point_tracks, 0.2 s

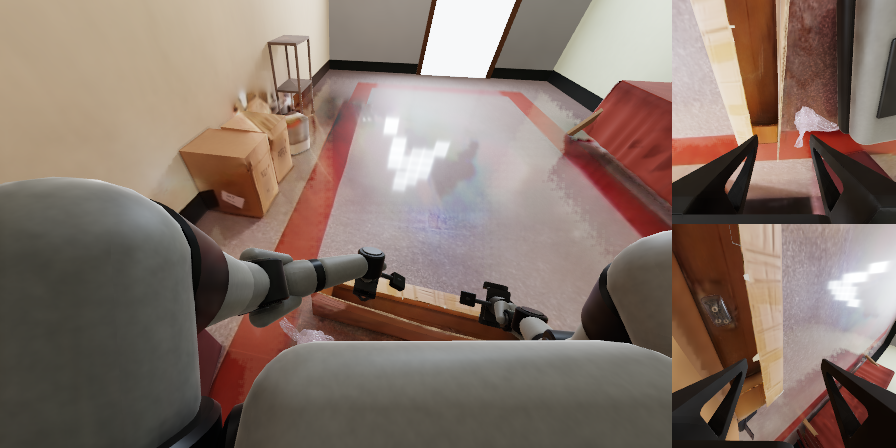R 518 272 828, 15 18 97, 23 -96 14, 89. L 94 215 771, -1 70 71, -26 68 -68, 63. Base. Camera 1056, 0 -70 -71
0: (502.6, 307.6, 0.711)
1: (482.1, 317.9, 0.820)
2: (486.6, 286.3, 0.835)
10: (369.0, 269.0, 0.686)
11: (362.6, 301.4, 0.743)
12: (367.2, 279.2, 0.799)
base: (0.000, 0.000, 0.000)

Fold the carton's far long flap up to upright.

0: (499.9, 308.2, 0.724)
1: (480.2, 318.2, 0.833)
2: (484.4, 287.0, 0.848)
10: (369.4, 271.7, 0.696)
11: (363.1, 303.4, 0.754)
12: (367.7, 281.3, 0.810)
